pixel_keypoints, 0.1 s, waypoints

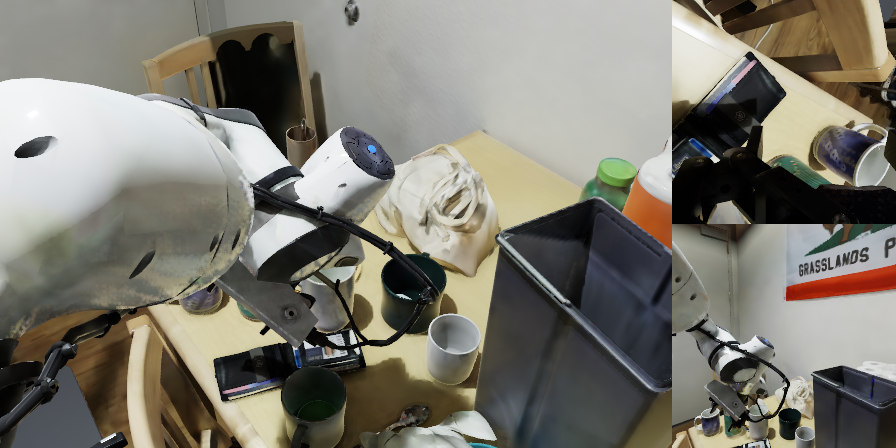R -134 116 822, -49 55 68, -77 -63 -5, 84. Camera 782, 0 -76 -65

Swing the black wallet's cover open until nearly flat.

R454522462442637458380556459
